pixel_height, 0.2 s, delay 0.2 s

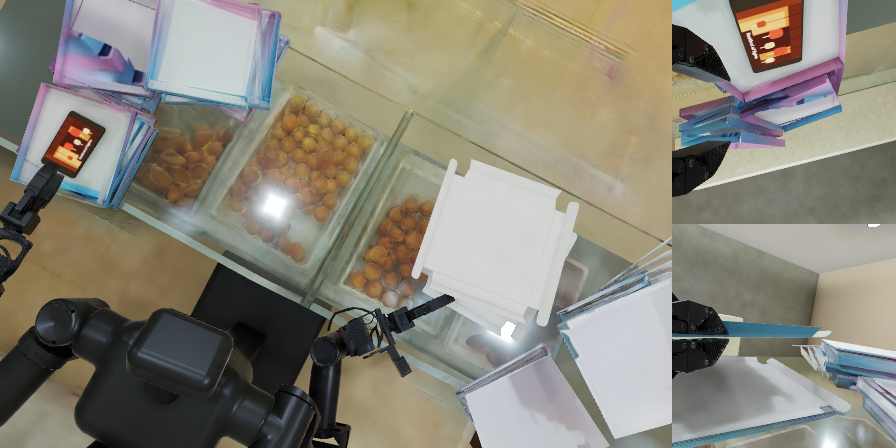R 295 1194 -139, 91 8 40, 0 98 -18, 3. L -666 1101 176, 37 34 87, 39 -90 19, 64. Camera 1325, 0 100 4, 100 0 0

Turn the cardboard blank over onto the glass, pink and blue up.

R448299150500477499497 L056170237511511502504
